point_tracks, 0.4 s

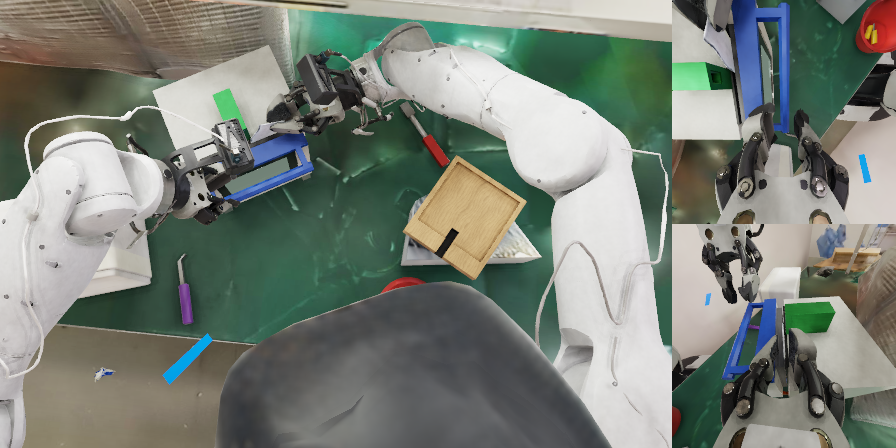R -102 -163 814, -92 39 6, -37 -91 20, 13. L -171 -47 784, 43 -2 90, 41 90 -17, 25. Camera 1038, 0 -21 -98
0: (341.6, 93.2, 0.807)
1: (276.8, 131.9, 0.810)
2: (269.7, 114.1, 0.817)
10: (170.4, 190.2, 0.676)
11: (231.6, 206.3, 0.780)
12: (221.0, 180.9, 0.788)

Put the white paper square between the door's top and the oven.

0: (346.2, 90.6, 0.805)
1: (281.4, 129.9, 0.808)
2: (274.0, 111.5, 0.815)
10: (169.9, 190.8, 0.676)
11: (231.0, 206.6, 0.781)
12: (220.6, 181.6, 0.789)
